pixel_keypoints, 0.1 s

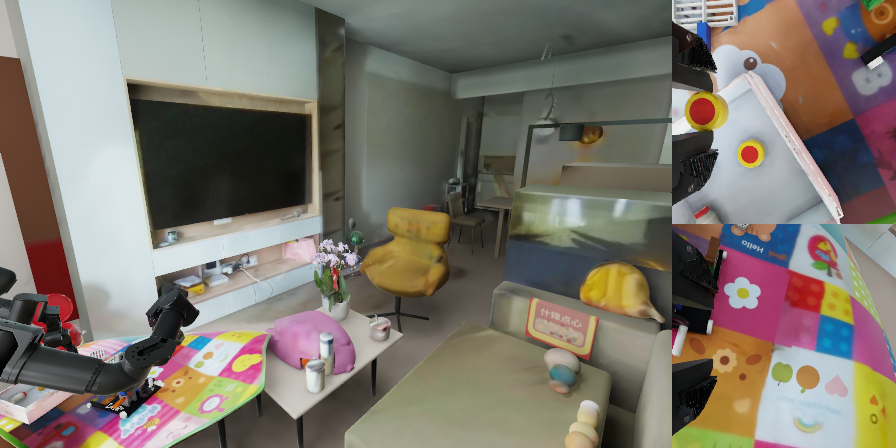R -687 481 1292, -20 72 67, 95 31 -5, 46. L -1153 605 1317, -1 97 25, -76 15 -64, 35. Camera 1021, 0 -97 -24

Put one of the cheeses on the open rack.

R331651500328667500344677500 L234672521237709530243706512
